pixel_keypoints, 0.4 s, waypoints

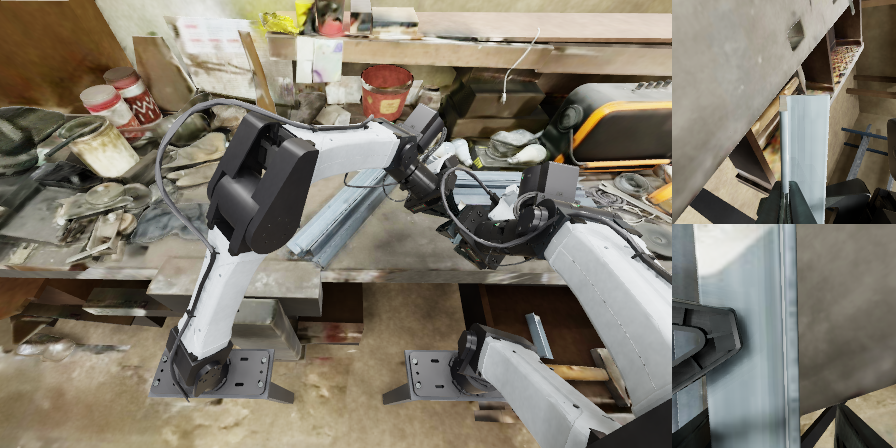R 235 28 543, -29 5 96, 69 70 17, 55. L 245 -22 554, 77 57 30, 50 -23 -83, 3. Camera 561, 0 -58 -81

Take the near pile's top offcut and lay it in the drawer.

R667517487607499493625528490 L578431500621483505613485495
